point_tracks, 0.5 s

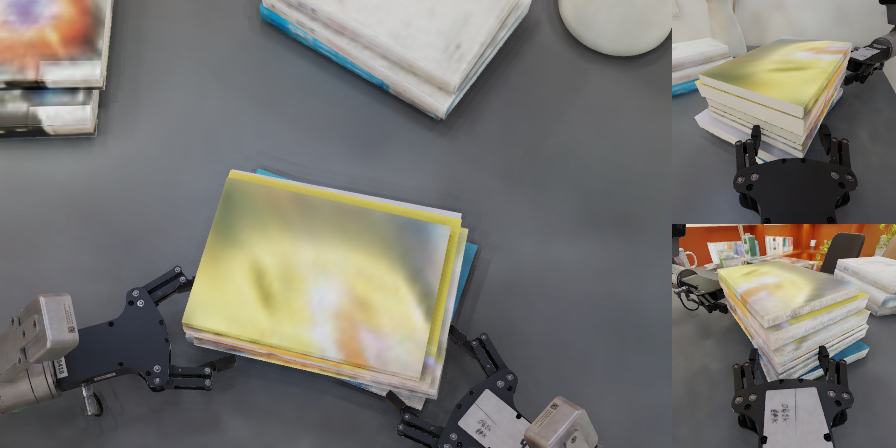R 82 130 749, -72 -60 37, 69 -68 25, 70. L -113 88 764, 94 -24 23, 31 90 -32, 70. Camera 801, 0 -36 -93
0: (541.0, 469.0, 0.705)
1: (395.7, 410.3, 0.737)
2: (464.1, 336.1, 0.760)
10: (72.1, 360.2, 0.737)
11: (222.2, 370.8, 0.750)
12: (196.0, 276.6, 0.779)

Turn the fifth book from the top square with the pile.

0: (529.6, 467.3, 0.705)
1: (379.1, 425.0, 0.731)
2: (439.1, 342.4, 0.757)
10: (64.4, 402.7, 0.724)
11: (217.6, 404.4, 0.739)
12: (186.4, 310.3, 0.768)
